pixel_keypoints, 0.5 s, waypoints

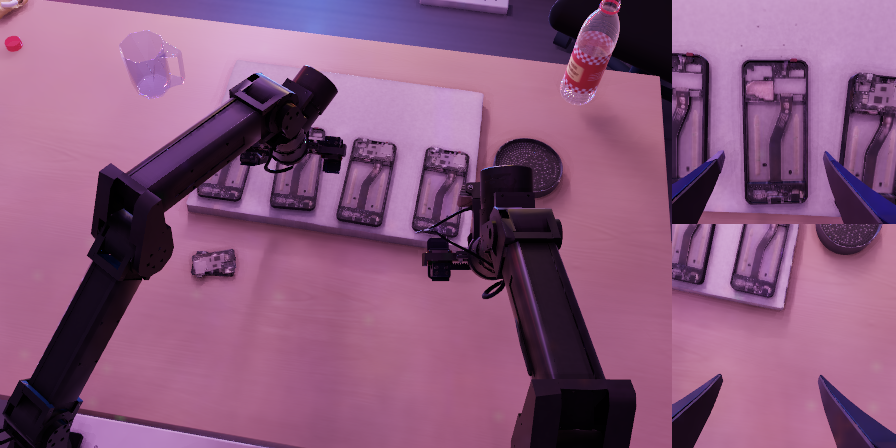R 199 57 1075, -1 15 99, 100 0 1, 86. L -68 -103 1253, 5 17 98, 99 9 -7, 88. Camera 1066, 0 -54 -84

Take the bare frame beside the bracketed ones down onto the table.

R658546500601560500679560500 L455389535493420532433411532
